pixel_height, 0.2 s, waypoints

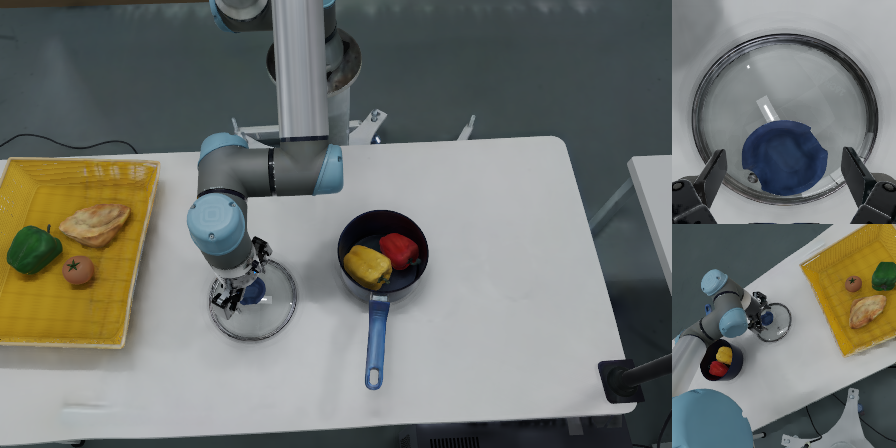R -175 963 332, 0 100 0, -48 0 -88, 88. Camera 1011, -1 90 44, 100 1 0

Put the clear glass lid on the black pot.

R251292039500500500496
